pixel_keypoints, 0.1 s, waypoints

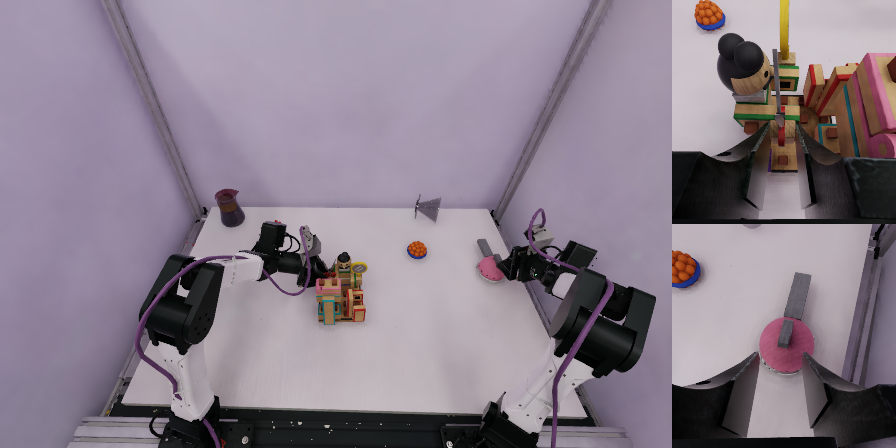R 509 114 905, -26 -35 90, 96 -17 21, 43. L -19 149 856, 97 17 16, 0 69 -72, 24. Camera 825, -1 -70 -71

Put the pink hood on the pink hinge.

R706582501660553496680545498 L449572501491584517492577497
